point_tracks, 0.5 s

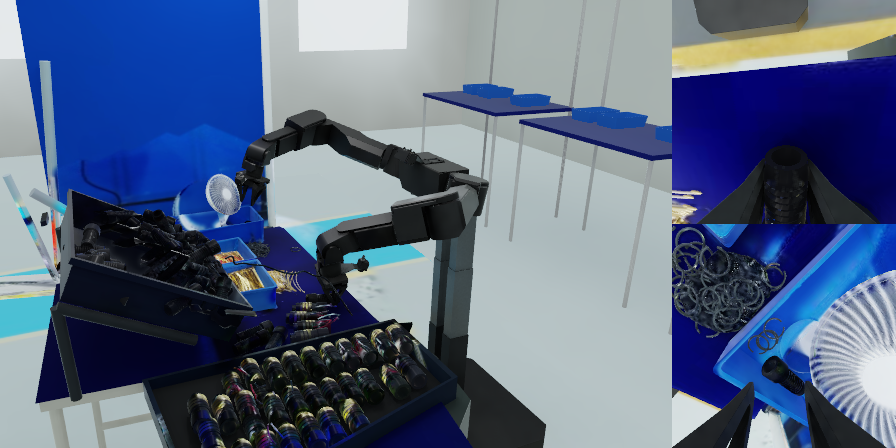R -303 -80 2044, -27 91 31, -90 -35 27, 39. L -8 204 1646, 5 86 51, 30 48 -83, 29. Base. Camera 777, 0 -94 -34
0: (255.4, 167.5, 2.007)
1: (254.9, 203.5, 2.036)
2: (240.2, 197.6, 2.052)
10: (330.5, 262.2, 1.584)
11: (335.7, 303.3, 1.625)
12: (330.4, 293.0, 1.666)
base: (0.000, 0.000, 0.000)

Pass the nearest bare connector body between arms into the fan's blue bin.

0: (255.4, 167.5, 2.007)
1: (255.1, 203.6, 2.036)
2: (240.0, 197.6, 2.052)
10: (329.4, 244.1, 1.579)
11: (333.9, 285.2, 1.622)
12: (329.4, 276.6, 1.657)
